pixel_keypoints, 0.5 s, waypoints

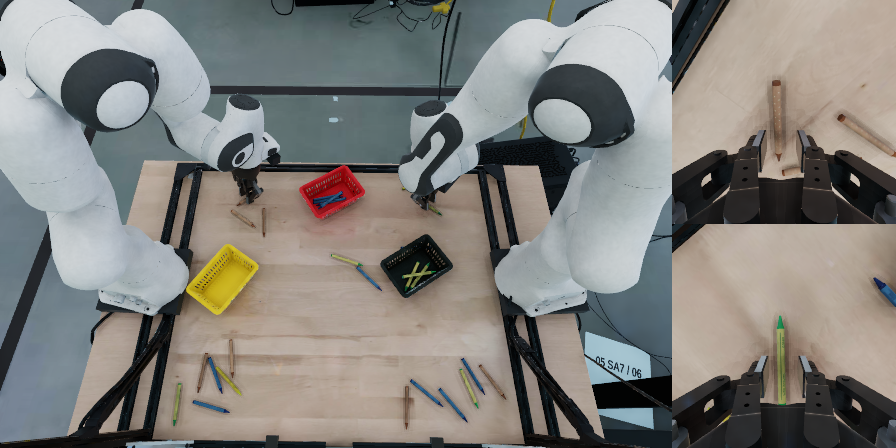R 264 -66 1123, 18 57 80, -67 67 -33, 27. L -259 -85 1138, -17 57 80, 64 68 -35, 28. Camera 1016, -1 -44 -90

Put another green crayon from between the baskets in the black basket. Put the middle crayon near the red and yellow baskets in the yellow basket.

R590423508595456507586472508 L412414507418465506407446508
